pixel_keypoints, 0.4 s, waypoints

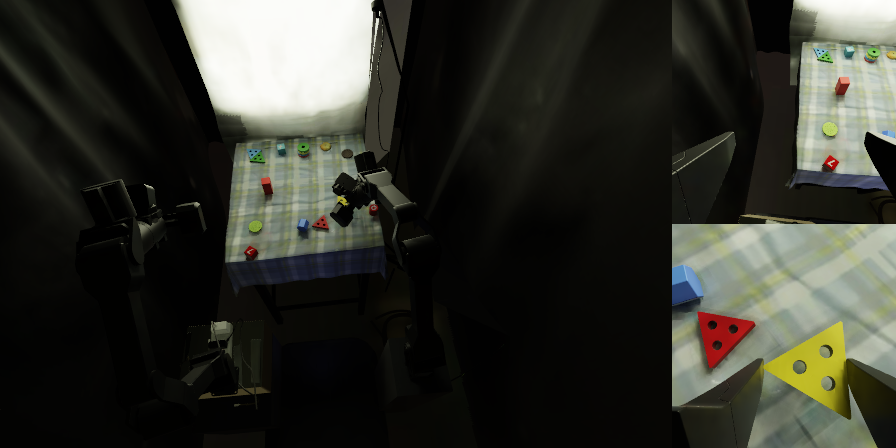R 22 -62 1080, -46 19 87, 53 -72 44, 50. L -360 -17 711, -13 -30 95, 98 -16 8, 86. Camera 933, -3 -54 -84

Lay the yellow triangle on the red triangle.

R526461499503480507507470490 L308516500357482500306494499
